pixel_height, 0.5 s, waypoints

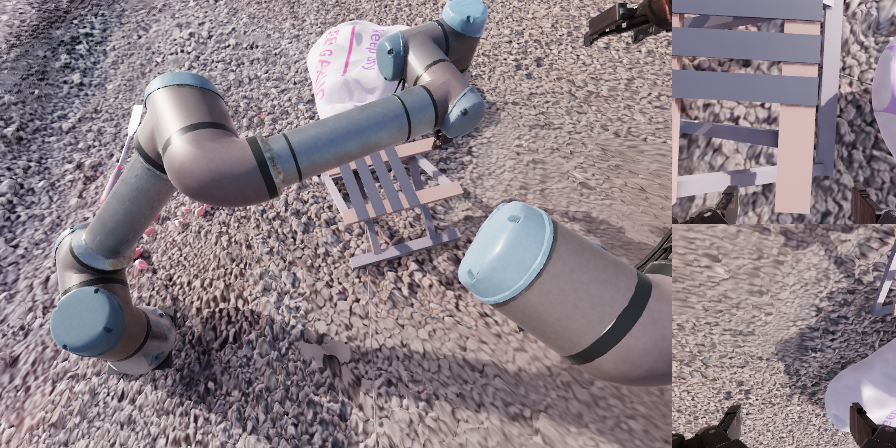R 499 469 614, -7 87 48, -100 -3 -9, 88. L 213 717 604, 0 100 -1, -33 0 94, 87. Camera 894, -2 89 45, 100 2 0

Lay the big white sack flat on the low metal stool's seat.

R609039425 L387091181494500465501
